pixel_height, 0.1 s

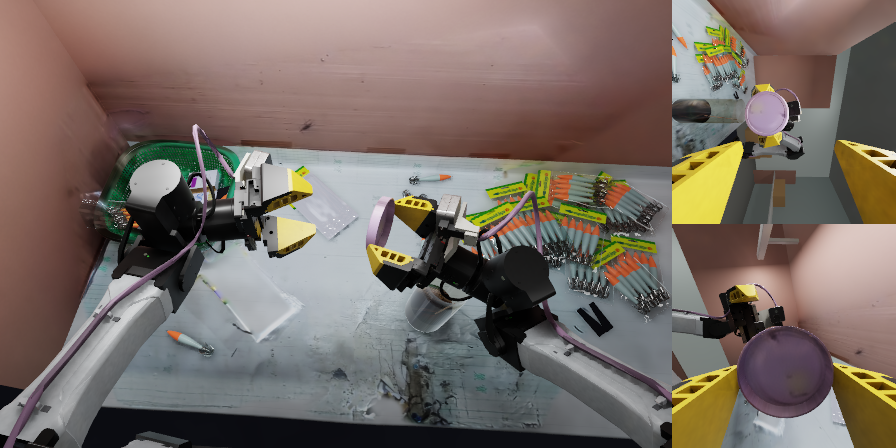R 73 501 284, -88 -18 44, 41 17 89, 86. L -42 460 287, 99 0 12, 0 -100 2, 94. Camera 804, 0 86 50, 100 0 0

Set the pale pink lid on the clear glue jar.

R410238341521495510485 L329228345500513500501
